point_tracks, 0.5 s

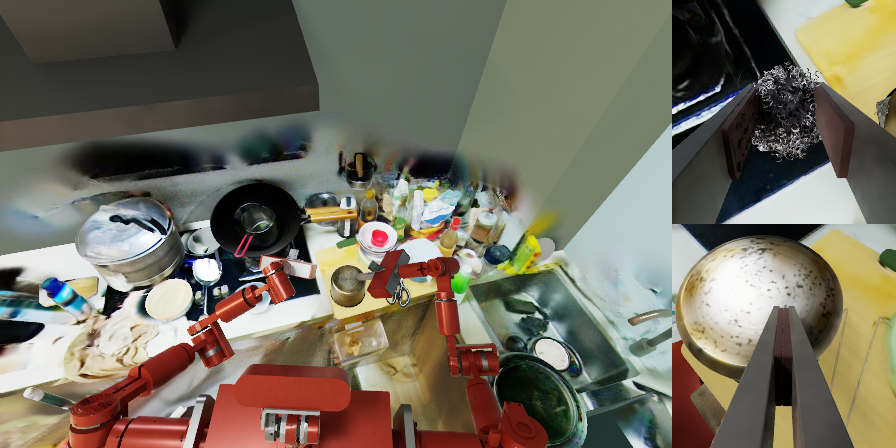R 84 182 1180, -63 20 75, 47 -67 57, 0. L -130 143 1195, 12 9 99, 98 17 -14, 31. Camera 1135, 0 -65 -76
0: (386.4, 273.9, 1.090)
1: (359.3, 279.4, 1.174)
2: (361.8, 274.9, 1.186)
10: (289.7, 266.5, 1.076)
11: (305.6, 266.7, 1.191)
12: (291.5, 264.0, 1.198)

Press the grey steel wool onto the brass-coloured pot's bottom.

10: (294.2, 264.5, 1.057)
11: (309.4, 264.7, 1.171)
12: (298.3, 262.0, 1.178)
